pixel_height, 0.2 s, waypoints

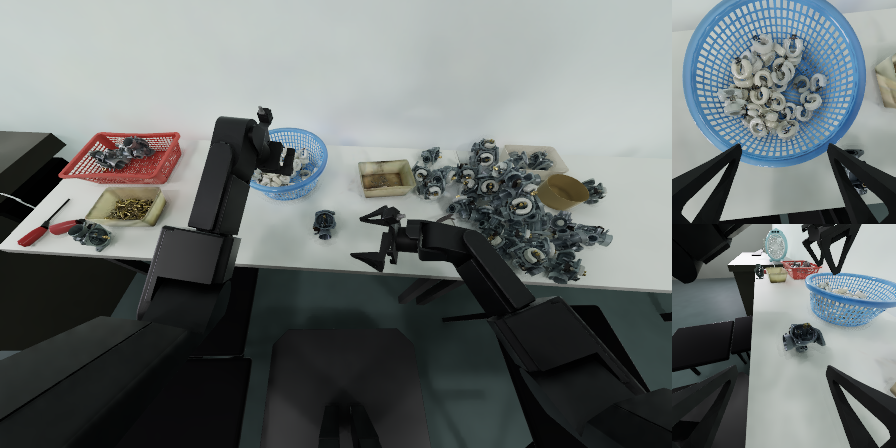R 57 466 242, -90 35 25, 26 -1 97, 99. L -170 411 420, 8 91 41, 99 -1 -17, 99. Base. Camera 557, 0 86 51, 100 0 0

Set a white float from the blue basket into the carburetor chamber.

R360237091500500500500 L273168146500500500500 B510498501
